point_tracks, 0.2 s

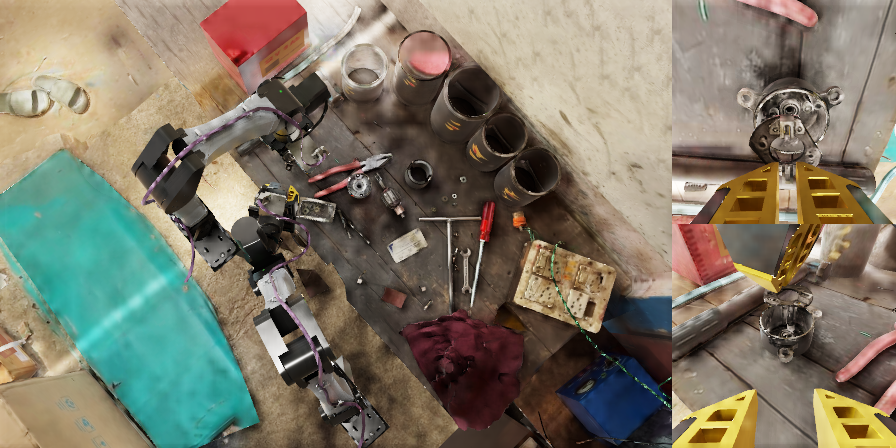R -123 -79 1273, 22 -85 49, 97 22 -5, 31. L -105 -185 1261, -1 14 99, -72 68 -11, 6. Camera 1301, 0 -13 -99
0: (267.1, 234.4, 1.214)
1: (270.8, 186.6, 1.274)
2: (292.7, 191.5, 1.272)
10: (284.9, 124.5, 1.142)
11: (284.8, 145.3, 1.259)
12: (293.4, 137.5, 1.262)

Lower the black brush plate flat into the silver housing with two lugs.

0: (270.0, 226.8, 1.220)
1: (274.3, 178.5, 1.276)
2: (295.6, 183.6, 1.274)
10: (284.6, 124.7, 1.144)
11: (285.9, 144.0, 1.262)
12: (292.6, 138.2, 1.264)
